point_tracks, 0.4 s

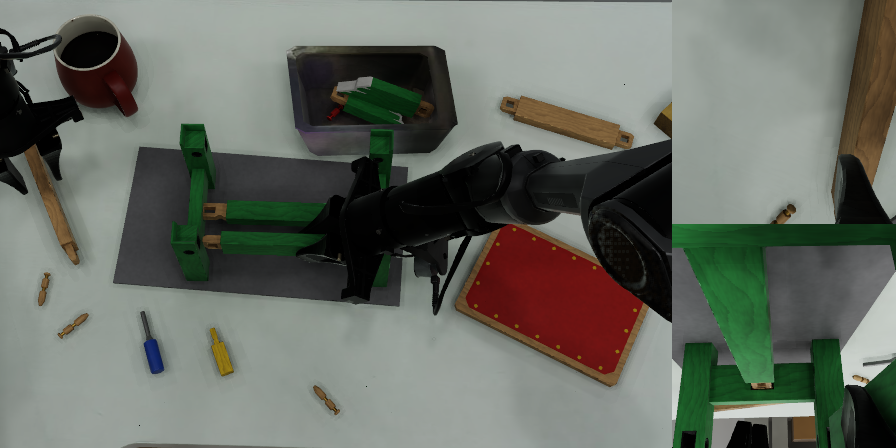R -24 22 938, -68 24 69, -8 92 -40, 14. L -324 -54 998, 9 53 85, 89 -41 17, 31. Camera 955, 0 -40 -92
0: (398.9, 216.8, 0.855)
1: (314.0, 230.2, 0.945)
2: (311.1, 261.5, 0.931)
10: (-8.2, 103.2, 0.897)
11: (58.7, 164.3, 1.003)
12: (13.8, 183.5, 0.994)

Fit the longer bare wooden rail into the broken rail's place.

0: (398.9, 219.7, 0.859)
1: (315.6, 240.0, 0.947)
2: (313.6, 258.0, 0.939)
10: (-7.0, 106.1, 0.900)
11: (60.0, 168.4, 1.005)
12: (14.5, 187.5, 0.996)
